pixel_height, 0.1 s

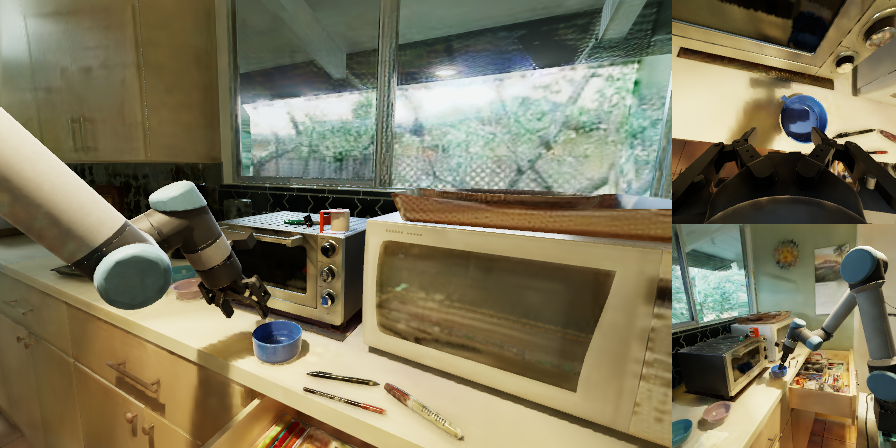R -185 297 616, 29 89 35, 92 -16 -35, 85. Camera 394, 0 16 99, 100 -2 0

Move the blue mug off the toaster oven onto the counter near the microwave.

R246314098500500500501
